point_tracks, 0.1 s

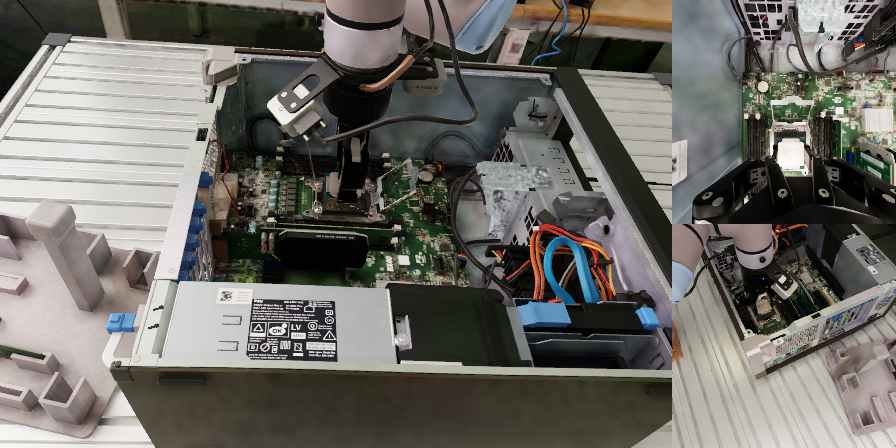R 13 -55 647, -8 67 74, 2 74 -67, 44. Camera 492, 8 -67 -73
0: (356.7, 99.6, 0.558)
1: (345.3, 163.7, 0.668)
2: (346.9, 198.3, 0.625)

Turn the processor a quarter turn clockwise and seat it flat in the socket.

0: (356.8, 101.9, 0.561)
1: (345.9, 175.8, 0.657)
2: (346.5, 188.5, 0.641)
